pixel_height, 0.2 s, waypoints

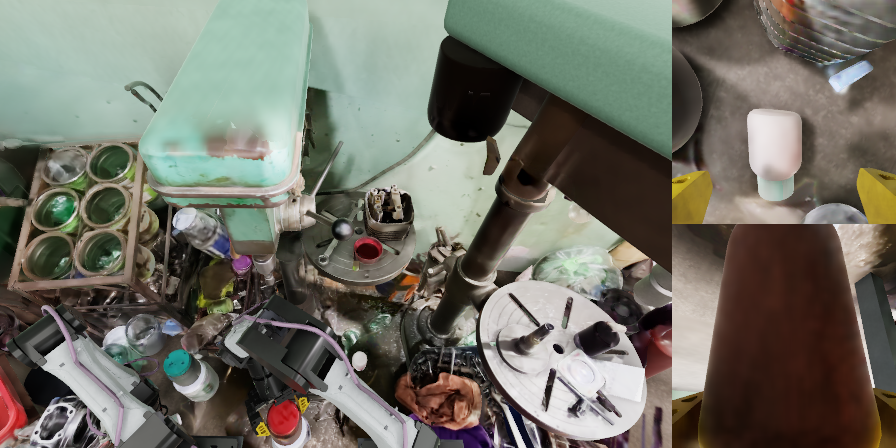R -103 891 147, 30 77 -55, 85 4 52, 79. L -489 1058 166, -31 94 -11, -48 -6 88, 80. Camera 1175, 2 77 63, 100 -2 0

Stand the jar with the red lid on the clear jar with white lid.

R284419284500500500459 L147423117497499501499
